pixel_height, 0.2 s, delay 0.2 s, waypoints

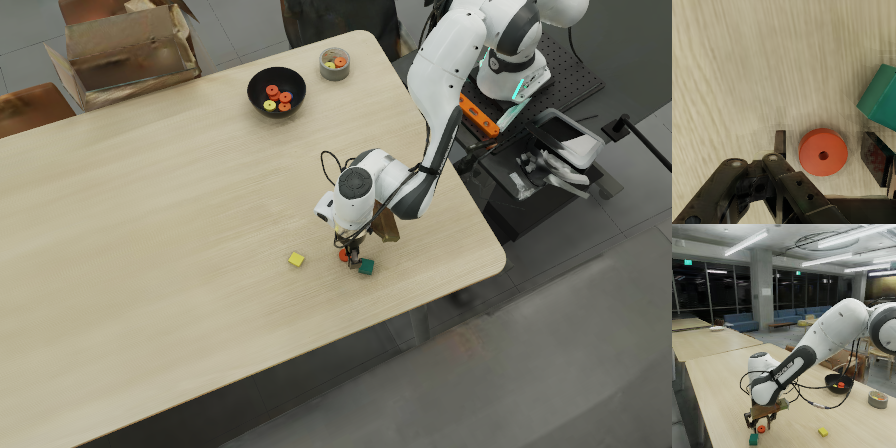R 39 1288 571, 0 100 0, 19 0 -98, 55. Camera 1303, 0 89 45, 100 0 0

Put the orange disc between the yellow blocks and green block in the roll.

R349253014500499499460
